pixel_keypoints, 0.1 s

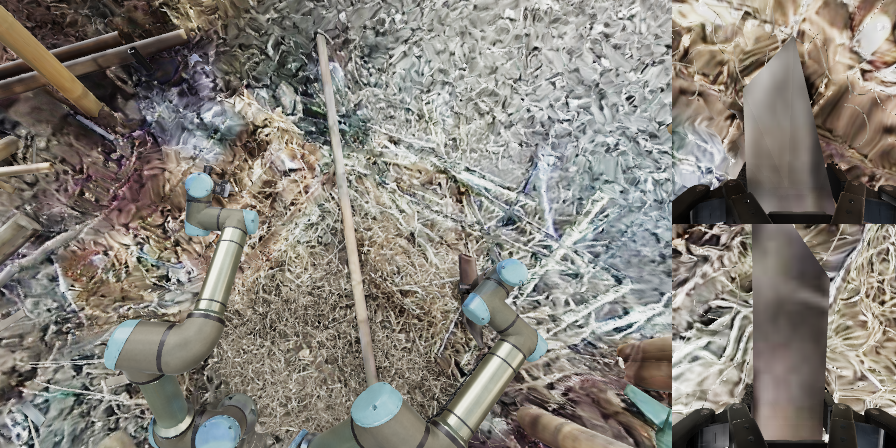R 471 246 1189, -1 38 92, -100 -8 2, 55. L -500 -149 1295, -30 -11 95, -23 97 3, 68. Camera 1327, 0 -22 -97

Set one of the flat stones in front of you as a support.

R654595458643606462634604462 L370433456371441460377424461
